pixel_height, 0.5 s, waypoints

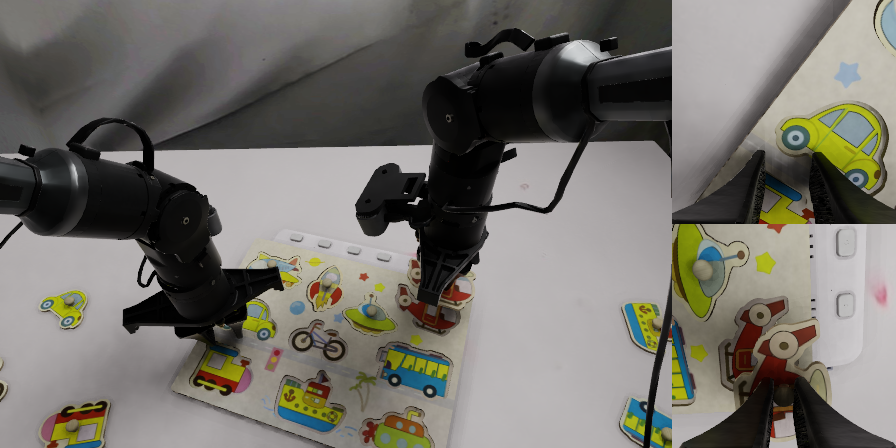R 109 394 346, 2 99 11, 42 -11 90, 11. L -144 448 314, 6 99 14, 96 -9 26, 25. Camera 477, -2 67 74, 100 3 0

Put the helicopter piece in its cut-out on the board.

R433288063502506499489 L223330027499500501501
